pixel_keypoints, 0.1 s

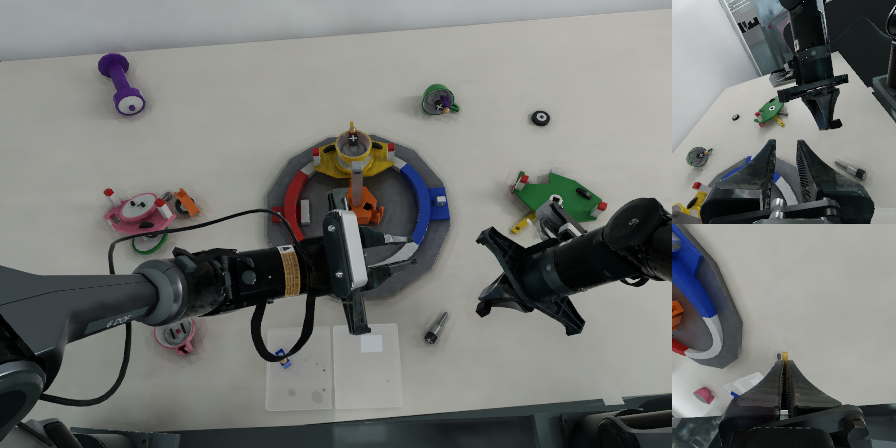R 208 95 649, -42 37 83, 71 71 5, 4. L 79 33 580, 93 -12 35, 16 98 -8, 22. Camera 695, -4 -43 -90

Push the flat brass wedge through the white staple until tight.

R727561493642590486651608485 L493574526589588515584531516
